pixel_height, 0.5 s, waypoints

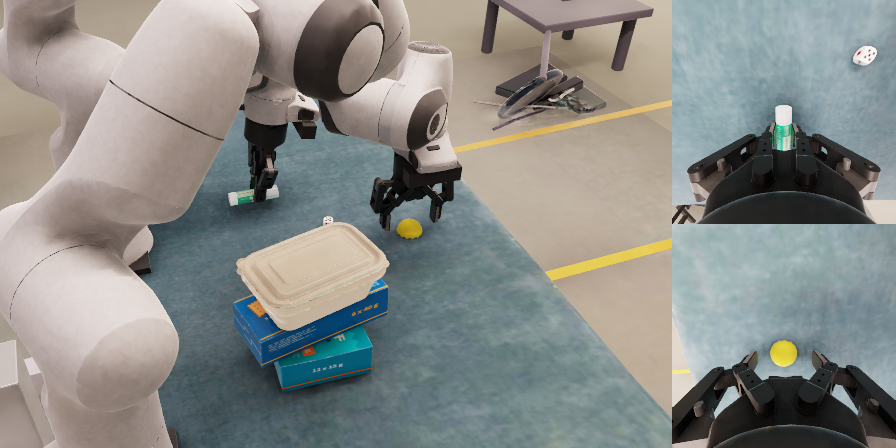R 137 760 1001, -1 100 -1, -96 -1 -29, 85. L -141 747 1083, -16 99 -5, 32 0 -95, 23. Camera 783, 0 61 79, 100 -1 0

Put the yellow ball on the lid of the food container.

R411223019500500499501 L258189035500500500477
